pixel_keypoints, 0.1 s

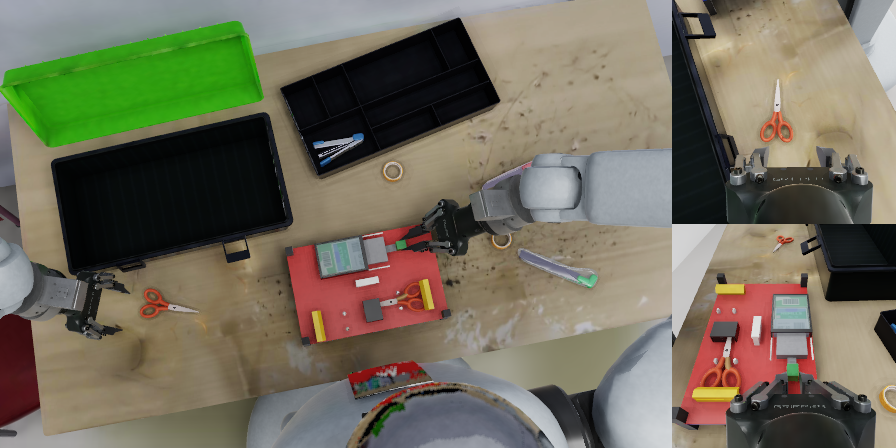R 116 34 1307, -66 28 69, -19 -96 19, 14. L -350 143 1280, 34 24 91, -16 97 -20, 59. Camera 1343, 0 -20 -98

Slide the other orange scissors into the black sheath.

R625502501573552501567510503 L243613500286647503291611497
